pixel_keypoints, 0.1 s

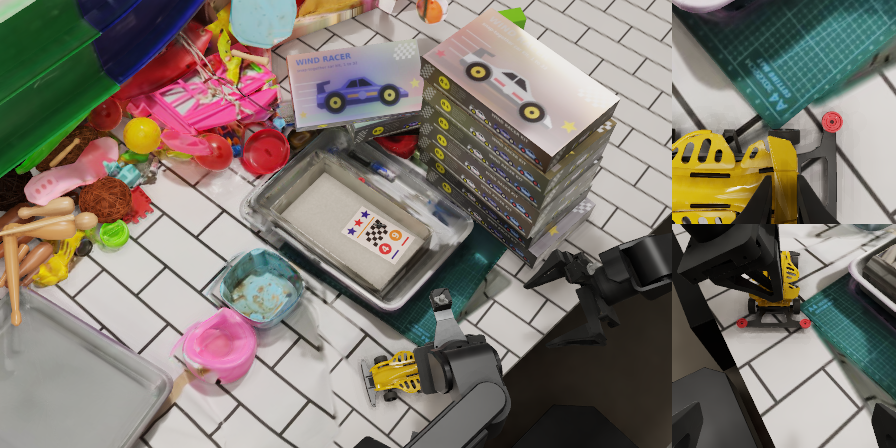R 302 130 1136, -80 44 41, -22 -84 49, 92. L 156 203 1167, -9 10 99, 98 -19 11, 13. Camera 1151, 0 -51 -86

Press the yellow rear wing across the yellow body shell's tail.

R783582500719687499692581501 L623711498618697499587706498
